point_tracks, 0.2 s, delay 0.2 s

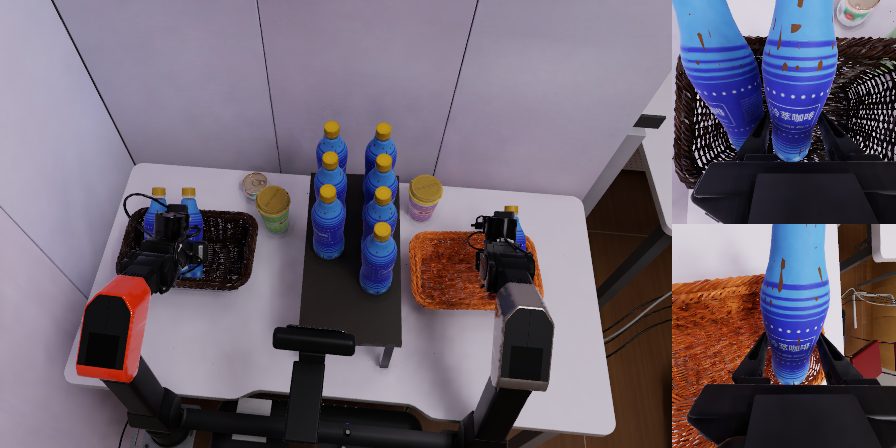R 393 78 1294, 46 -4 89, 89 2 -46, 61. L -341 48 1322, -4 -17 99, 100 5 4, 59. Camera 1262, 0 -51 -86
0: (499.4, 264.2, 1.188)
1: (492.2, 257.9, 1.313)
2: (528.9, 259.7, 1.276)
10: (175.6, 256.6, 1.204)
11: (205.4, 245.7, 1.324)
12: (170.6, 244.2, 1.320)

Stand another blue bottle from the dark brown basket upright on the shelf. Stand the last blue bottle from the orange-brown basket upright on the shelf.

0: (515.7, 264.1, 1.091)
1: (500.4, 236.2, 1.204)
2: (533.7, 234.9, 1.182)
10: (173.5, 249.2, 1.125)
11: (205.6, 224.8, 1.233)
12: (176.2, 221.5, 1.233)
